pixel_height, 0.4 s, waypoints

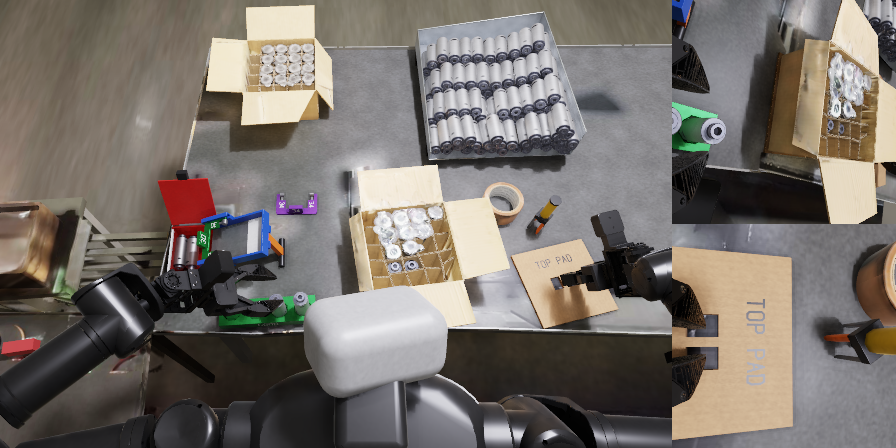R 547 1106 424, -8 94 33, 97 0 25, 22. L -141 989 353, 73 64 25, 31 2 -95, 50. Camera 1153, -1 89 46, 100 1 0

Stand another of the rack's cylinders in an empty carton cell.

R570277047500500500499 L259301119497496501501
